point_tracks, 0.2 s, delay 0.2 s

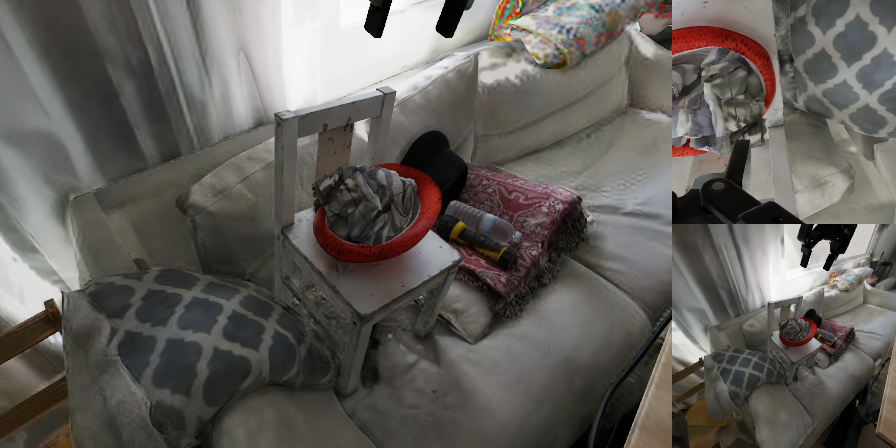R 72 -184 405, -22 68 70, -85 22 -49, 88. Camera 828, -6 -74 -67
0: (463.0, -119.1, 0.322)
1: (449.0, 35.4, 0.432)
2: (364.6, 35.5, 0.379)

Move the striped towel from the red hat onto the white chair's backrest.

0: (380.4, -65.7, 0.398)
1: (402.0, 63.7, 0.488)
2: (312.3, 43.2, 0.488)
